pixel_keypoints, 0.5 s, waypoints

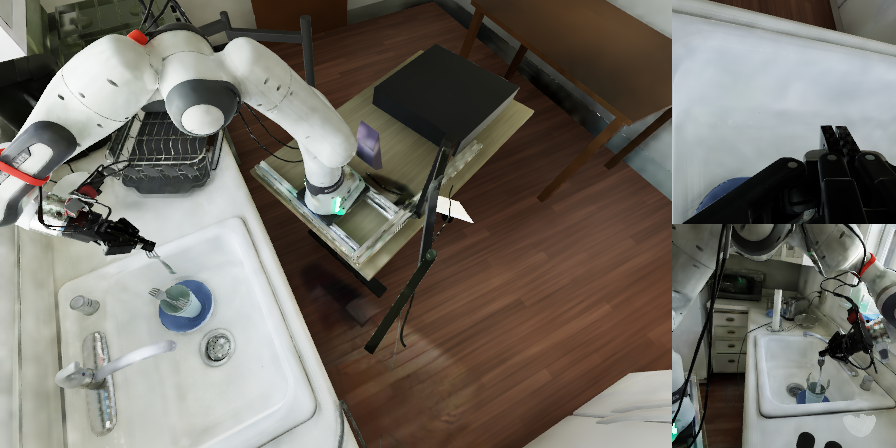R -467 55 791, 76 37 53, 28 54 -79, 5. Camera 904, 0 -48 -87

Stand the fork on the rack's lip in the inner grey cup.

R254519516309544494307550500
